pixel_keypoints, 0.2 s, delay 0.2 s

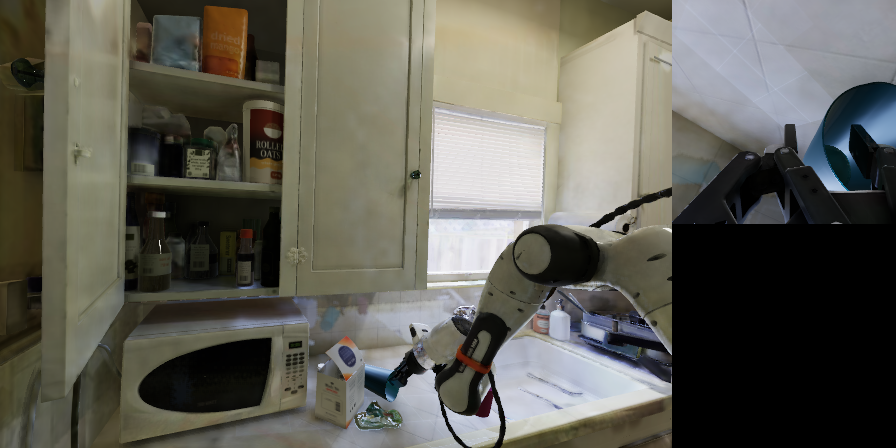R 194 500 885, -39 70 59, -56 32 -76, 44. Camera 743, 3 -100 -1

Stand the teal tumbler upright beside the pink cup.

R579704499560722482557731516
